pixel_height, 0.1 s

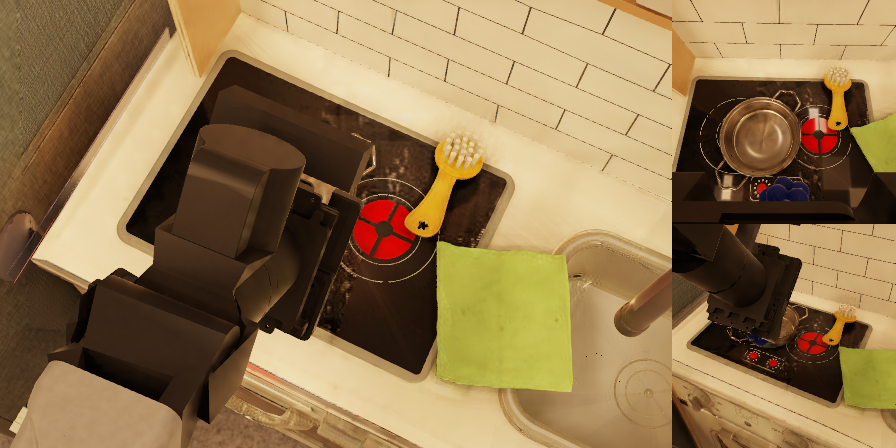R -39 685 203, 27 78 57, 91 0 -42, 39. Camera 766, 0 94 33, 100 0 0

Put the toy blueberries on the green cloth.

R317273080496495502481
